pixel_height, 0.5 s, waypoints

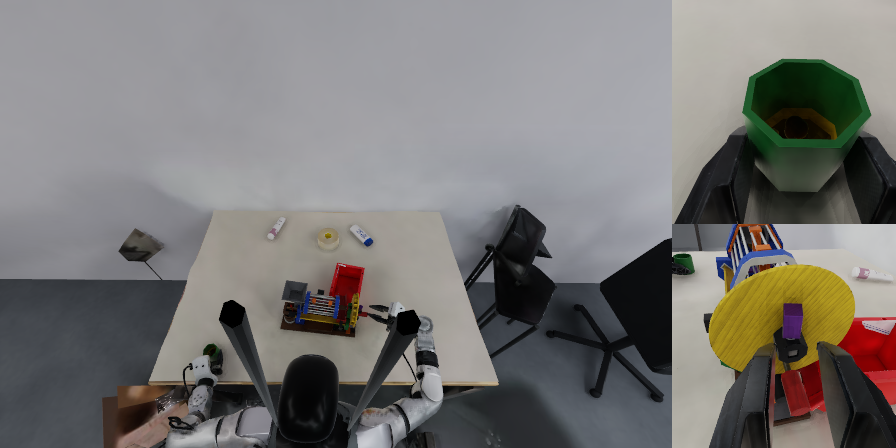R 127 890 381, -92 16 37, 36 -9 93, 21. L -431 1045 291, -16 36 92, 98 -1 18, 46. Camera 1061, 1 76 65, 100 -1 0

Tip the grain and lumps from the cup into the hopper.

R371312170500500500499 L211350042501500501455
